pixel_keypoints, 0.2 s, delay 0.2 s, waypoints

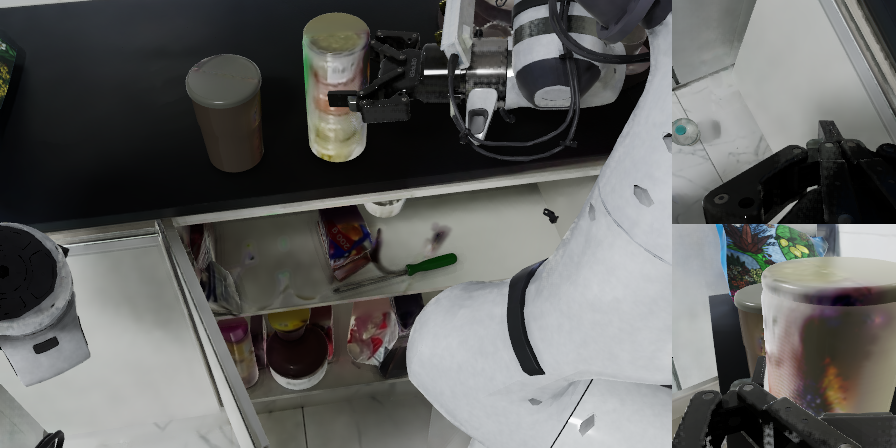R -3 -193 866, -97 -5 22, 17 -78 60, 88. L -356 91 796, -34 16 93, 33 -90 28, 0. Camera 1096, -1 -60 -80

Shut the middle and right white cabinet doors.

R603278495502320495517239495 L215598508224597506217620506
